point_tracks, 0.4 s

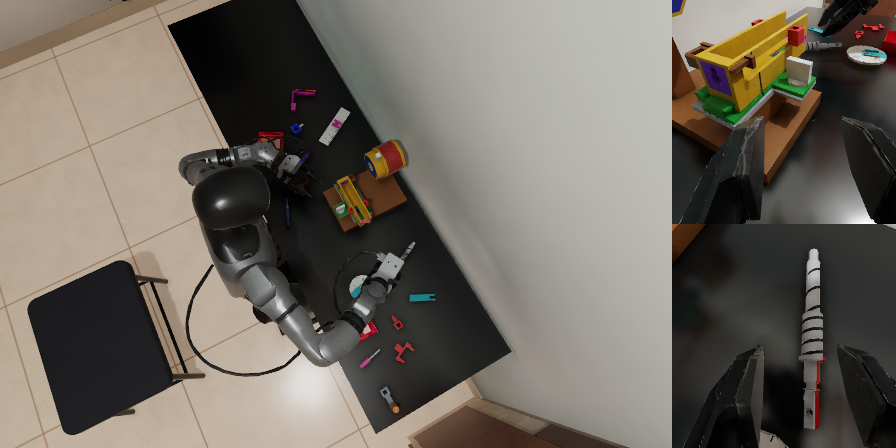R 153 123 1212, 38 -36 85, 84 51 -16, 44. L -65 -103 1231, 82 57 9, -54 81 -23, 45. Camera 1257, 0 -28 -96
0: (377.4, 288.3, 1.110)
1: (380.4, 261.7, 1.217)
2: (400.0, 273.8, 1.207)
10: (278.5, 163.8, 1.220)
11: (306.9, 197.2, 1.223)
12: (319.5, 179.1, 1.238)

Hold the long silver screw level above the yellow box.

0: (377.8, 291.1, 1.113)
1: (381.8, 264.0, 1.219)
2: (401.1, 276.7, 1.209)
